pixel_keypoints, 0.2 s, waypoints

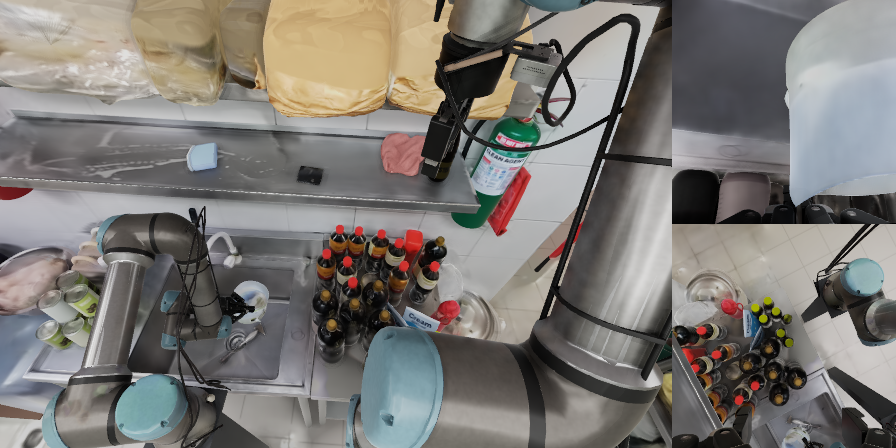R 156 -100 473, -3 65 76, -51 64 -57, 70. L -345 347 1246, 80 25 55, -21 -74 64, 6. Camera 1669, 3 -65 -76

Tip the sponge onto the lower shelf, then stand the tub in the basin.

R627287500609383497591427503 L399626594426629577426634584
